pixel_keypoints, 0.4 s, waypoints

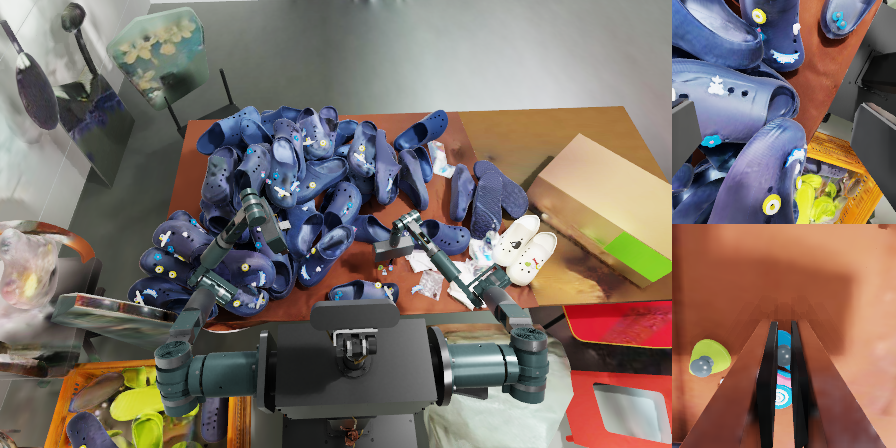R 218 153 1589, 1 51 86, 98 -20 10, 5. L -181 55 1263, 16 45 88, 40 79 -47, 78. Camera 1459, -1 -52 -86

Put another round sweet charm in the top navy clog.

R557531481552553483555552482 L433501500449544500440507500
